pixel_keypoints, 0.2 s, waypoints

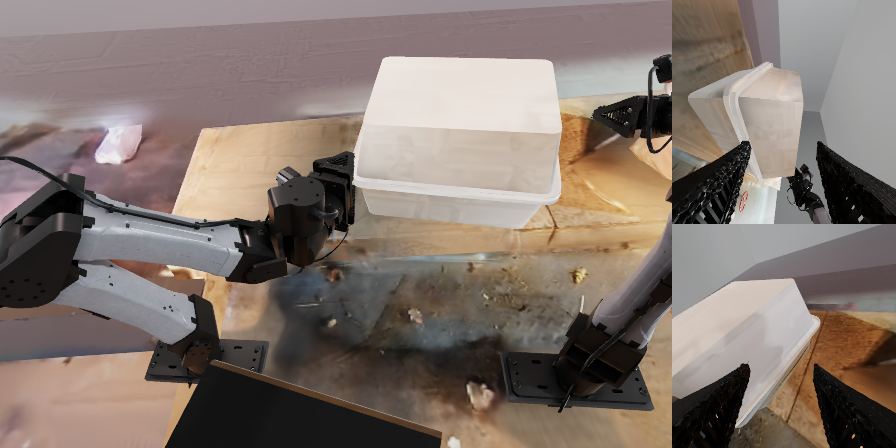R 498 -200 727, -52 -29 80, 85 -18 49, 69. L 21 -87 695, 39 -65 65, -5 -72 -69, 70. Camera 704, -9 -64 -76

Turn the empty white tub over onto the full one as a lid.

done
